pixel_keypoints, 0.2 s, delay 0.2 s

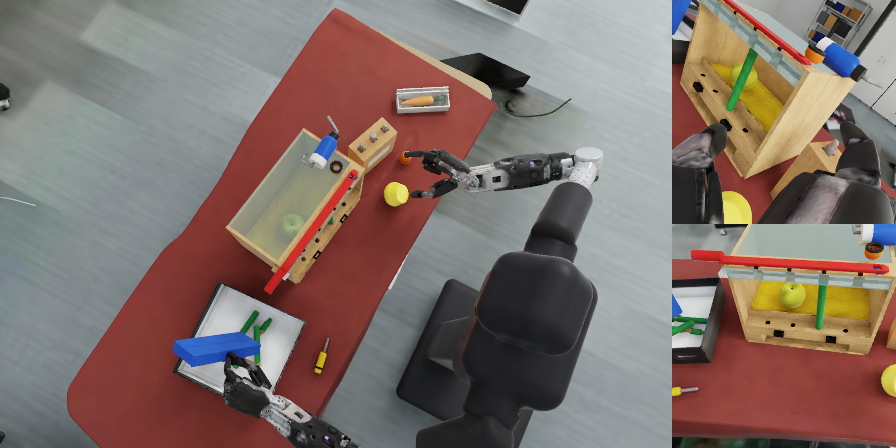R 188 -124 1267, -98 12 15, -16 -96 -25, 85, tips 20 -15 139, 25 93 144, 4 36 87, -12 31 84, -31 30 83. L -245 318 1203, -49 -78 38, -56 -5 -83, 13, tips 14 25 139, 12 62 144, 15 37 84, 30 31 80, 47 27 75. Camera 1409, 0 -23 -97

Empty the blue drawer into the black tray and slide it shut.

R624416500578458501573392499t500500500i500500500 L425789529390733514397726503t500500500i500499500
